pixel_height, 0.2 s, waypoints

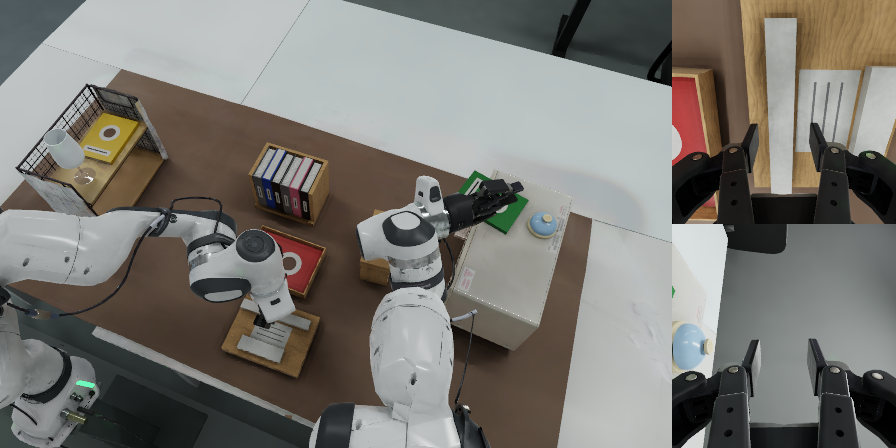R 370 849 566, 94 0 35, 0 -100 0, 38. L -152 1133 410, -2 100 0, -32 -1 -95, 48. Camera 1189, 0 87 50, 100 0 0

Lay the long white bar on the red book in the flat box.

R514193340500500500501 L276312044500501498500
